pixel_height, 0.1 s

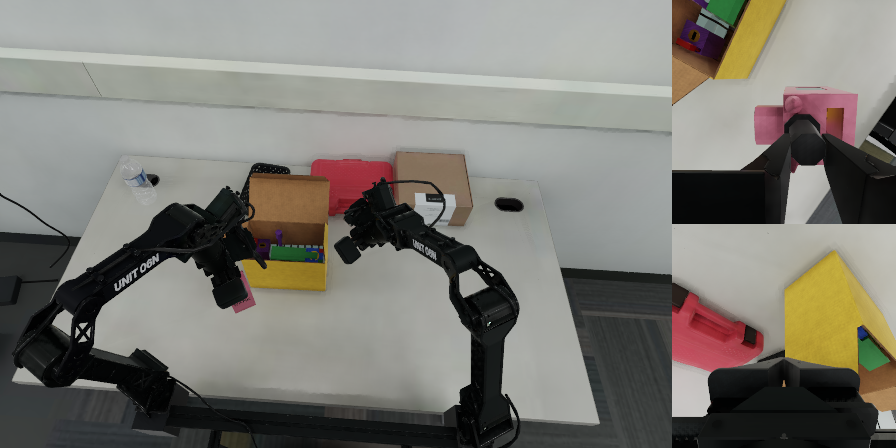R 71 895 553, -39 82 42, -73 0 -68, 0. L -215 809 396, 11 99 11, 44 5 -89, 18. Camera 1136, 2 84 55, 100 -2 0

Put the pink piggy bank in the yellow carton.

R356236241 L234259341503514501482
